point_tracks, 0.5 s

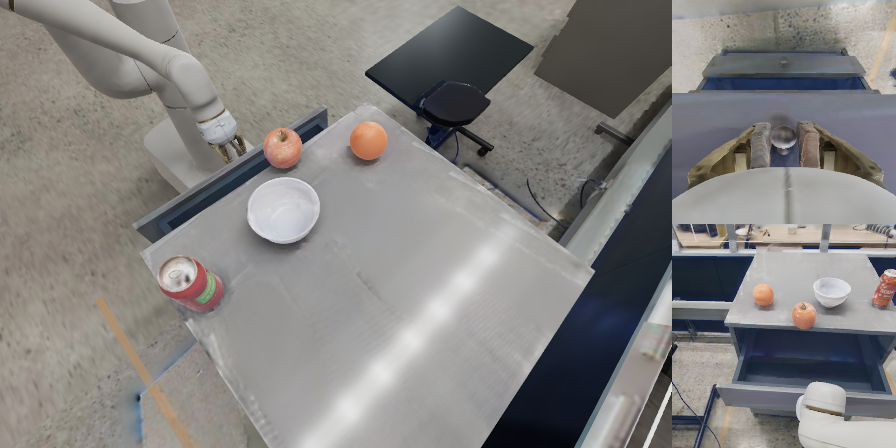R -278 -171 897, 28 69 66, 73 -60 32, 21. Camera 545, 1 -46 -89
0: (217.6, 127.4, 0.817)
1: (233.7, 168.7, 0.891)
2: (245.5, 161.1, 0.904)

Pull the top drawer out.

0: (204.0, 113.8, 0.838)
1: (223.8, 153.4, 0.914)
2: (229.5, 149.8, 0.921)
